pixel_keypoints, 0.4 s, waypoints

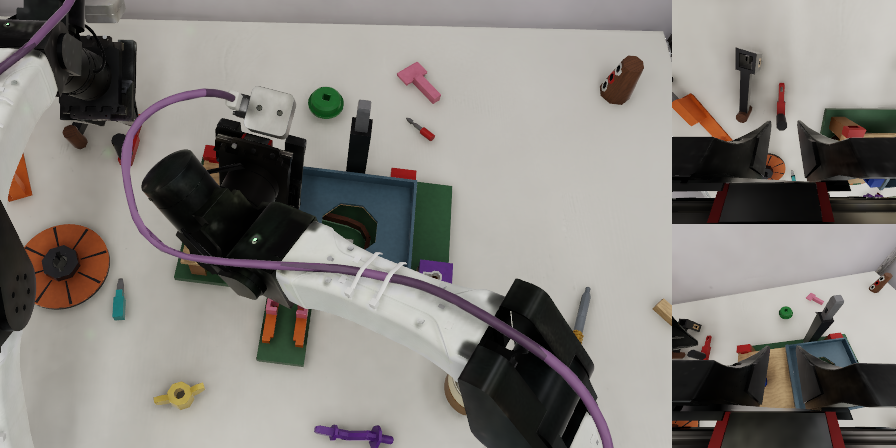R -70 -83 813, 25 -71 66, 96 26 -8, 43. L -294 -146 926, 7 -4 100, 100 3 -7, 43. Camera 863, 4 -44 -90

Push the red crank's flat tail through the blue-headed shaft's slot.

R407504502413385502468405502 L252324518306358517264350514
